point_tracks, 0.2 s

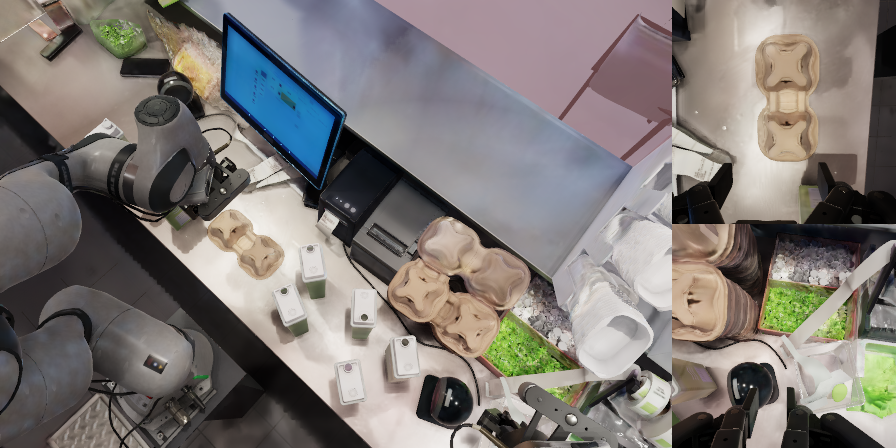R 286 323 733, 21 7 98, 83 51 -21, 28. L -265 -48 1027, 3 37 93, -66 70 -26, 75. Camera 1106, 0 -38 -92
0: (528.7, 456.5, 0.616)
1: (499.8, 415.6, 0.738)
2: (526.9, 433.4, 0.728)
10: (202.5, 177.9, 0.915)
11: (203.2, 217.3, 1.014)
12: (233.9, 188.1, 1.039)

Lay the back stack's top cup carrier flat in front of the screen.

0: (528.8, 456.6, 0.616)
1: (499.8, 415.7, 0.738)
2: (526.8, 433.4, 0.728)
10: (199.7, 175.5, 0.902)
11: (198.9, 215.5, 1.001)
12: (230.1, 186.0, 1.027)
